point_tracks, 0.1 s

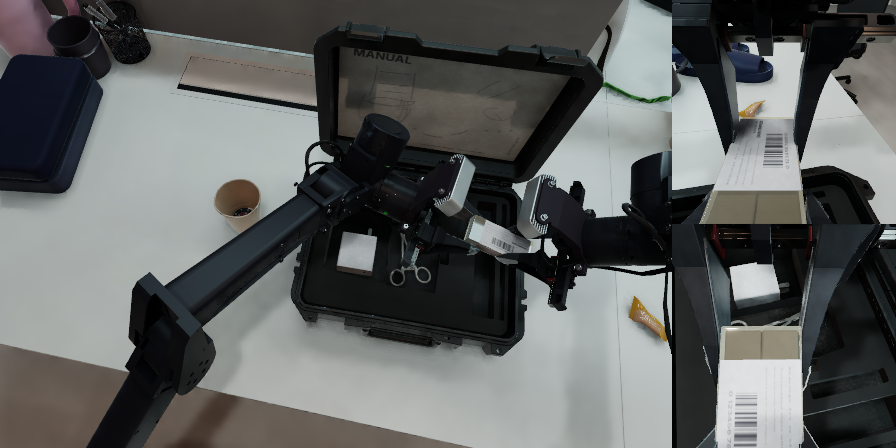R 234 29 633, -68 7 73, 37 -83 42, 38. L 191 16 641, 91 42 3, -38 83 -41, 42. Camera 778, 0 -42 -91
0: (608.1, 242.2, 0.545)
1: (505.0, 264.3, 0.620)
2: (514.2, 227.4, 0.645)
10: (396.4, 198.1, 0.638)
11: (470.0, 254.8, 0.628)
12: (481.5, 216.8, 0.653)

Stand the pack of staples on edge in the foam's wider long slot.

0: (608.7, 242.2, 0.545)
1: (506.1, 261.9, 0.622)
2: (514.2, 229.4, 0.643)
10: (395.8, 197.4, 0.637)
11: (470.8, 249.8, 0.631)
12: (479.7, 219.1, 0.651)
